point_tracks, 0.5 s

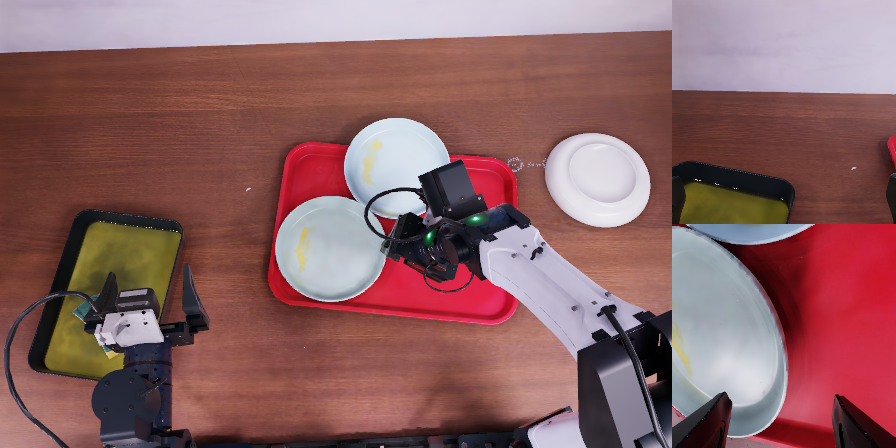R 100 46 871, -40 17 90, 86 42 30, 47. L -248 72 746, -12 -89 43, 99 -11 5, 96. Camera 902, 0 -37 -93
0: (444.3, 242.8, 0.763)
1: (381.9, 244.7, 0.861)
2: (417.4, 262.1, 0.882)
10: (148.2, 368.4, 0.694)
11: (193.9, 273.1, 0.749)
12: (106.4, 282.9, 0.743)

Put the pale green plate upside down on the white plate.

0: (441.9, 244.8, 0.772)
1: (378.8, 250.8, 0.866)
2: (414.0, 267.8, 0.887)
